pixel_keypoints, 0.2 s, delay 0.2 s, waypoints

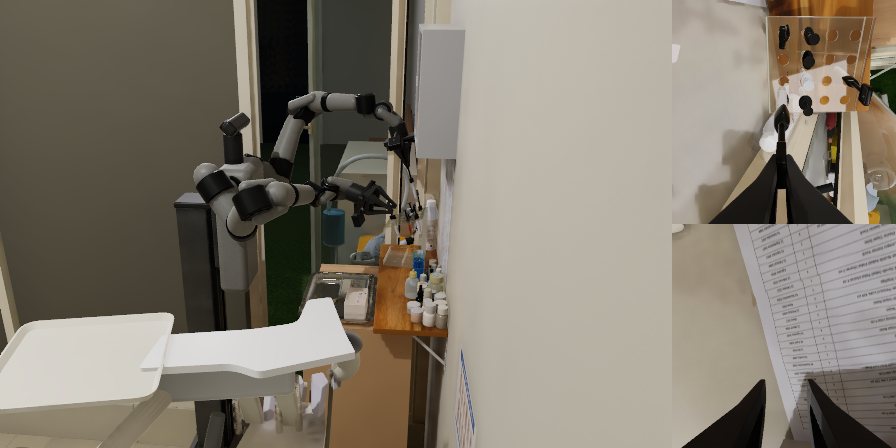R 161 -47 1726, 89 38 -24, 43 -55 72, 26. L 232 -197 1926, 29 92 27, -92 19 34, 5. Camera 810, 0 -94 -34

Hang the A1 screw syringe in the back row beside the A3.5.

R519456494550491494558475495 L564366502571420502575419504
